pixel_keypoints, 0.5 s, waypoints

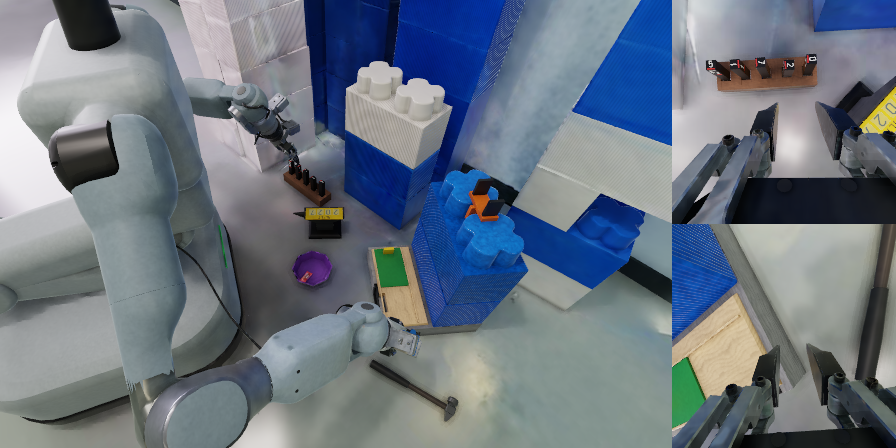R 176 318 918, 40 37 84, -34 91 -24, 26. L -145 -225 1164, 29 35 89, 69 56 -45, 33. Camera 1022, 0 -62 -79

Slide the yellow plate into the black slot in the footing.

R535643532551629529547649538 L446363478466402477454389482
